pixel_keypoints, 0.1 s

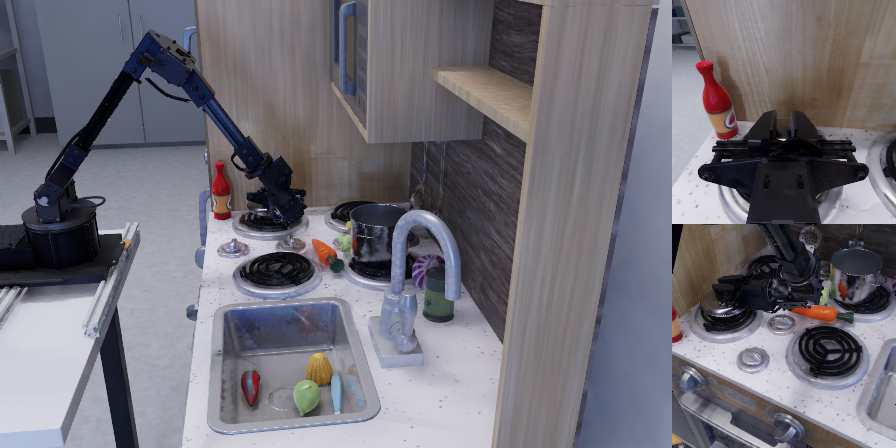R -111 -58 1130, -24 -18 95, 97 -8 23, 16. Camera 457, 0 -92 -39

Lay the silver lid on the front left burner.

R448469505430455506441453503
